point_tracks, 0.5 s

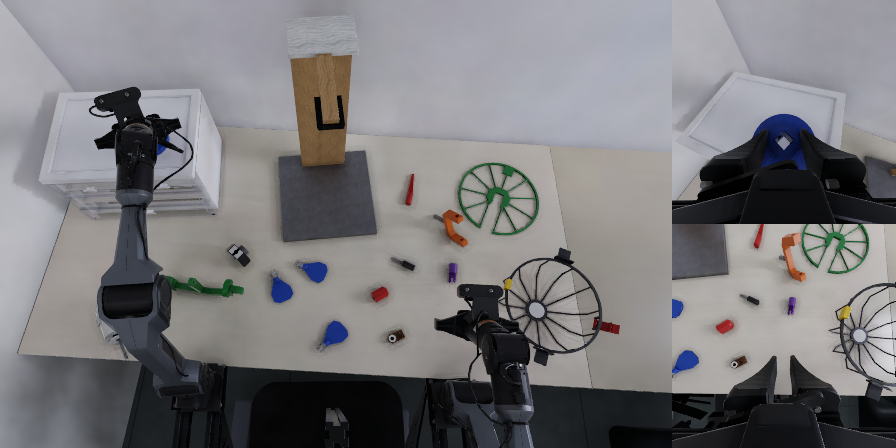R 283 201 907, 2 -3 100, 100 3 -2, 16. L -425 -209 904, -38 -35 86, 90 -33 27, 42. Camera 1088, 2 -37 -93
0: (484.2, 332.4, 0.787)
1: (457.5, 316.1, 0.907)
2: (474.0, 316.6, 0.907)
10: (138.9, 136.9, 0.801)
11: (154.8, 123.8, 0.912)
12: (125.4, 131.5, 0.896)

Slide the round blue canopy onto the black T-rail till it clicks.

0: (484.3, 332.4, 0.787)
1: (457.8, 316.1, 0.907)
2: (473.8, 316.6, 0.907)
10: (158.7, 137.8, 0.800)
11: (160.1, 119.9, 0.898)
12: (150.0, 118.6, 0.888)
